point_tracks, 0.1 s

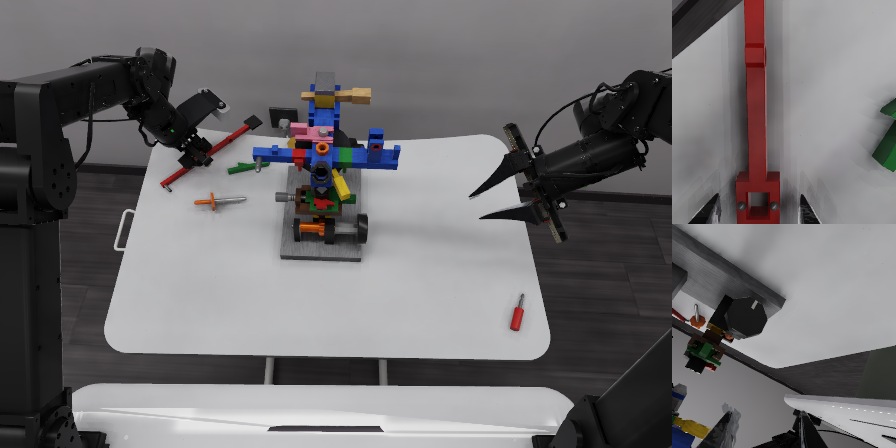R 211 -28 626, -73 35 58, 40 92 -6, 31. L -267 -132 841, 17 30 94, 70 63 -33, 39. Camera 700, 3 -48 -88
0: (569.0, 169.0, 0.556)
1: (474.9, 188.5, 0.628)
2: (489.4, 220.5, 0.625)
10: (165.1, 124.1, 0.728)
11: (207.6, 164.9, 0.831)
12: (189.4, 147.1, 0.851)

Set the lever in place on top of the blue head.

0: (594.9, 168.7, 0.538)
1: (497.0, 191.8, 0.615)
2: (514.8, 223.6, 0.615)
10: (166.4, 124.9, 0.731)
11: (207.5, 164.6, 0.835)
12: (190.6, 148.3, 0.853)
